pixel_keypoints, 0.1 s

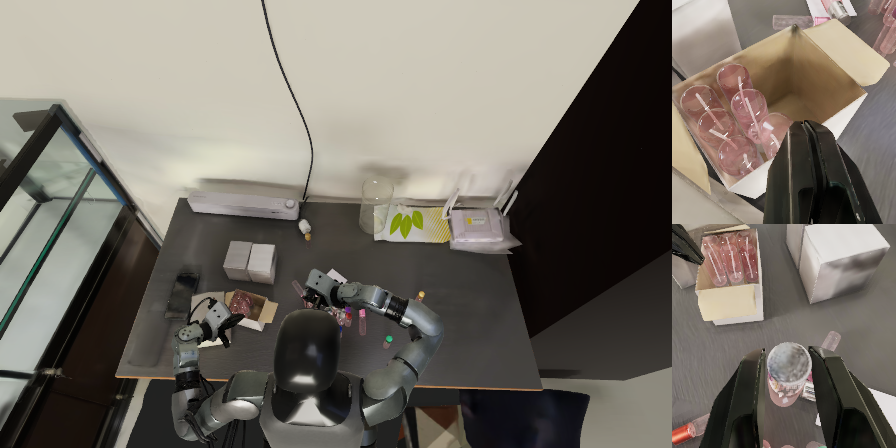R -80 193 990, -77 8 64, 37 -76 54, 22. L -277 272 1035, 65 -14 74, 62 66 -42, 0. Camera 1103, 1 -56 -83

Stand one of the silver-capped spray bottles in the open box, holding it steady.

R505603493470607496474592491 L368663503408645503404638503
